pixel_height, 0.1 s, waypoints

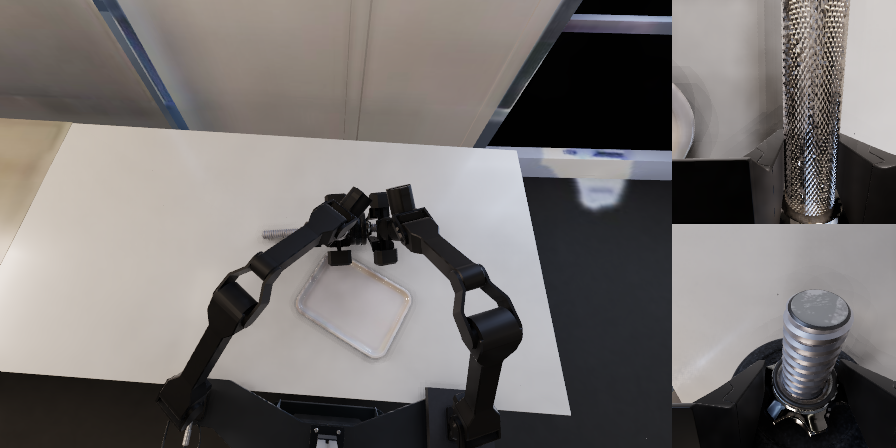R 106 860 395, -39 82 41, 9 48 -87, 42. L 25 884 395, 8 93 36, -6 -36 93, 18. Camera 914, 1 90 43, 100 -1 0

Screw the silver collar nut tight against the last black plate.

R370228054500500500458 L341231032498501500482
